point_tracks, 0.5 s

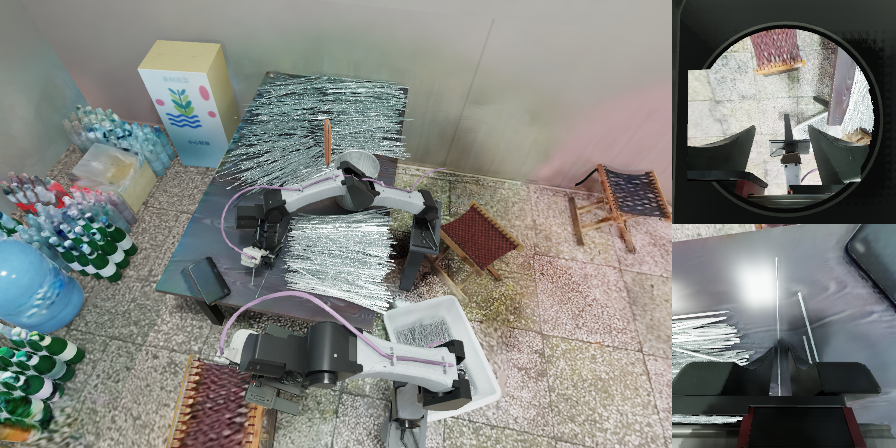R -218 127 1229, -17 90 41, -95 -26 17, 23. L -99 304 748, -47 40 79, 22 -81 54, 87. Camera 1594, 0 -57 -82
0: (272.7, 230.4, 1.180)
1: (275.1, 264.9, 1.226)
2: (263.1, 261.3, 1.233)
10: (311.8, 372.0, 0.654)
11: (293.8, 350.4, 0.777)
12: (278.3, 406.1, 0.720)

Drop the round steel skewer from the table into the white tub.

0: (273.7, 231.2, 1.185)
1: (273.7, 264.5, 1.234)
2: (268.1, 262.9, 1.238)
10: (311.8, 371.9, 0.654)
11: (293.8, 350.3, 0.777)
12: (278.2, 406.1, 0.719)
